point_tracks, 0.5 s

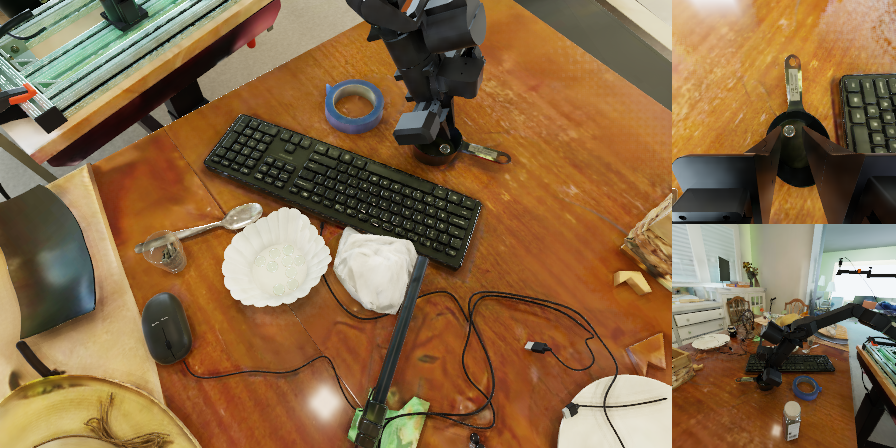R 182 -157 706, 50 57 65, -41 82 -40, 22. Camera 621, -1 -45 -89
0: (419.4, 69.4, 0.628)
1: (450.6, 119.1, 0.715)
2: (442.8, 137.7, 0.698)

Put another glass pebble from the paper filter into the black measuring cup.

0: (420.3, 62.6, 0.614)
1: (452.0, 114.3, 0.701)
2: (444.2, 132.8, 0.684)
